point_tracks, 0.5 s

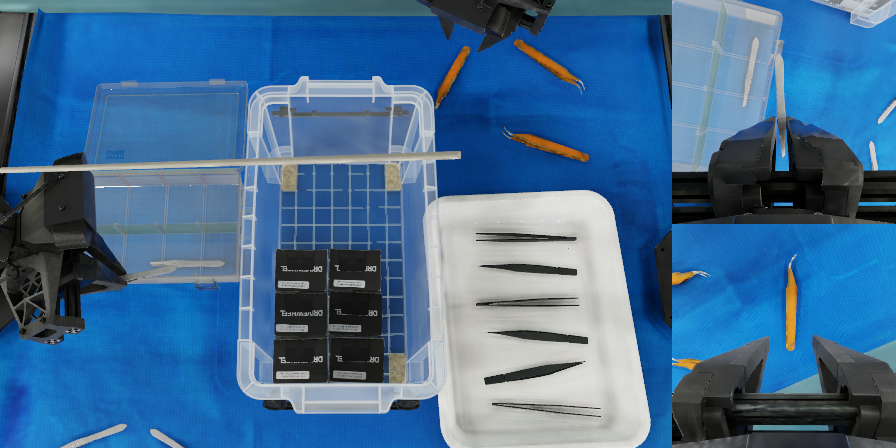R 158 -227 784, -8 45 89, -88 -45 15, 36. L -228 54 683, 55 28 79, 20 87 -45, 6. Camera 766, -1 -30 -95
0: (497.1, -47.1, 0.677)
1: (488.6, 44.3, 0.780)
2: (446.3, 25.6, 0.788)
10: (10.1, 247.3, 0.589)
11: (118.9, 287.2, 0.677)
12: (117.6, 264.4, 0.689)

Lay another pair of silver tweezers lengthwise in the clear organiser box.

0: (497.0, -47.1, 0.677)
1: (488.2, 44.2, 0.780)
2: (446.7, 25.8, 0.788)
10: (0.1, 198.5, 0.606)
11: (103.0, 255.3, 0.689)
12: (105.4, 238.8, 0.699)
